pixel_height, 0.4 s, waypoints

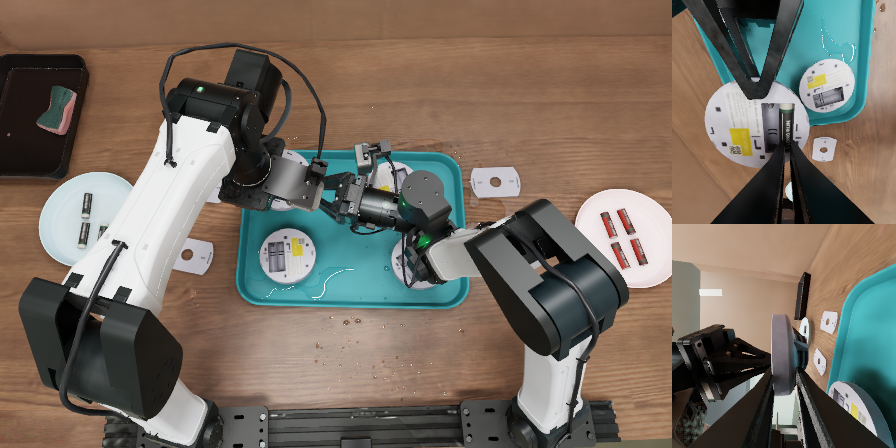R -50 667 290, -96 3 26, 6 99 11, 23. L -114 644 279, 5 99 9, -25 10 -96, 7. Camera 809, -1 94 33, 100 1 0

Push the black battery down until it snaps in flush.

R307187149499500500477 L267182207519497508501
